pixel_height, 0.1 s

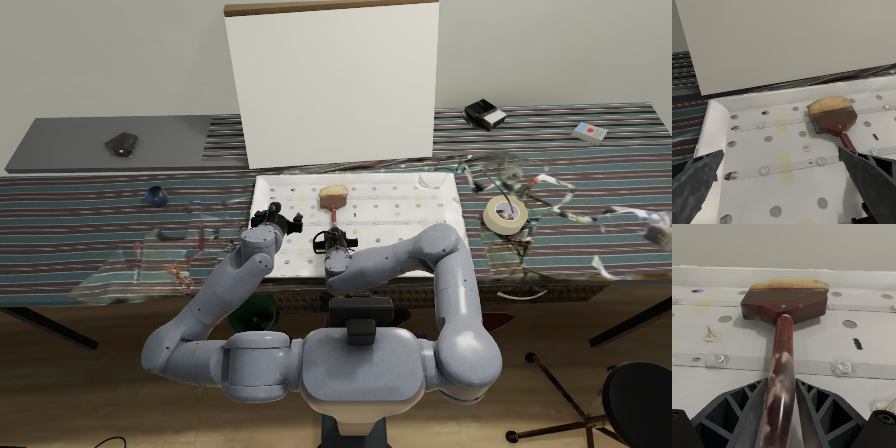R -34 1103 678, -5 44 89, 100 0 6, 17. L -176 925 624, 9 56 82, 99 3 -13, 78. Camera 1131, -2 84 54, 100 3 0

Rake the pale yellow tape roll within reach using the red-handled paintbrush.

R334231024499499500518
